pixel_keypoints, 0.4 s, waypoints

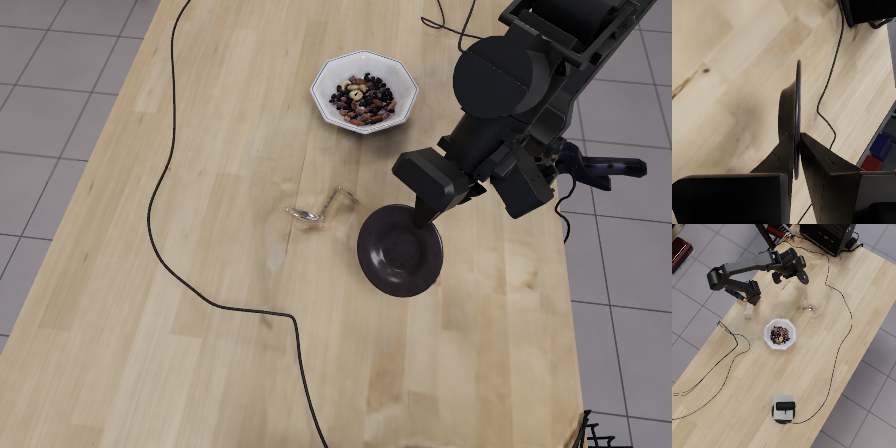R 97 -6 494, -42 72 55, -60 23 -76, 3. Camera 597, 0 -45 -89

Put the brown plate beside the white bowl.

R623243562558360573547356588
